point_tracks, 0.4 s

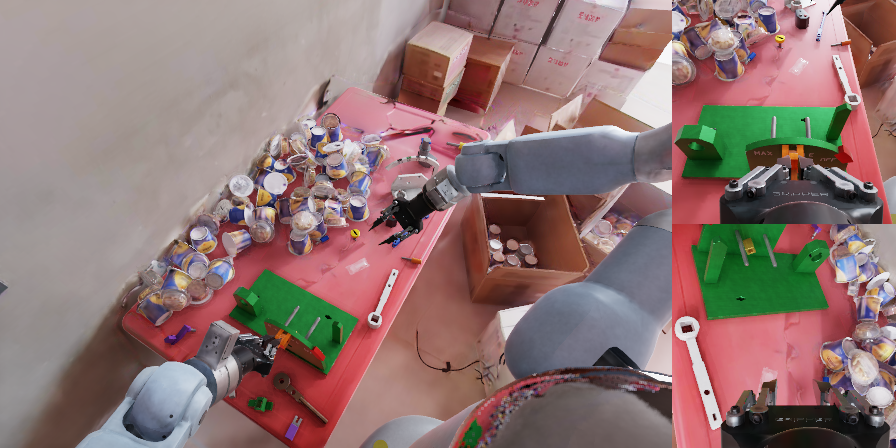R 98 29 921, -62 48 62, -58 -81 5, 39. L -119 233 769, 33 1 95, 87 40 -30, 9. Camera 906, 0 -60 -80
0: (413.5, 211.4, 0.847)
1: (383.5, 246.1, 0.919)
2: (369.3, 226.2, 0.922)
10: (244.3, 358.2, 0.656)
11: (283.1, 342.8, 0.765)
12: (271.2, 335.8, 0.774)

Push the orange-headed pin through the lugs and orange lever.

0: (433.3, 227.3, 0.877)
1: (401.9, 257.2, 0.954)
2: (396.7, 237.9, 0.975)
10: (244.4, 358.2, 0.656)
11: (281.2, 341.6, 0.766)
12: (273.1, 336.8, 0.772)
